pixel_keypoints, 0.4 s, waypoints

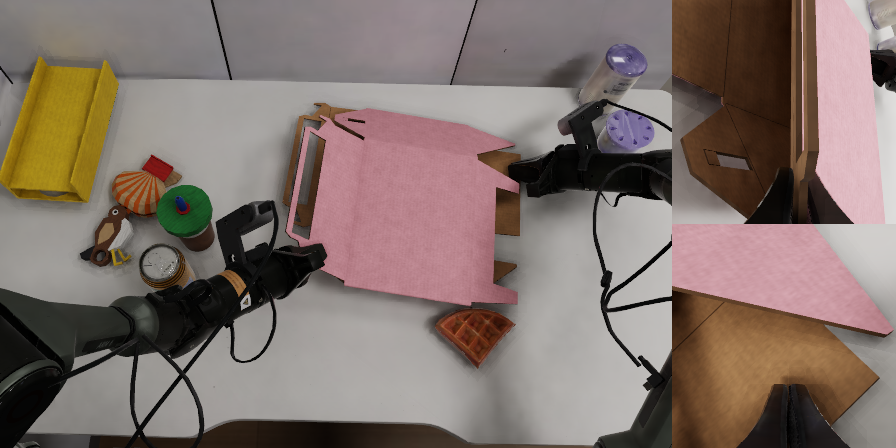R 298 -89 970, -69 -9 72, 68 -43 60, 0. L -28 39 795, 67 -31 68, 64 -23 -73, 2. Camera 863, 1 -40 -91

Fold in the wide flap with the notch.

R749428506675432506681425506 L413566487485514489477519485
